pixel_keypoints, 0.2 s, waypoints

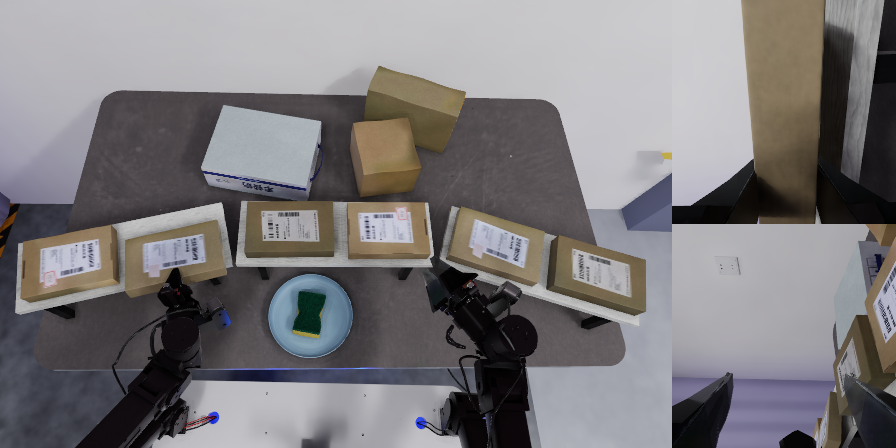R 176 83 808, -59 -75 31, -2 40 91, 71. L -331 109 909, -27 -78 56, 1 58 81, 29. Camera 1041, 4 -42 -91

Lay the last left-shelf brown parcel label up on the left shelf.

R638645500601554497589578503 L349657510350595526338564491
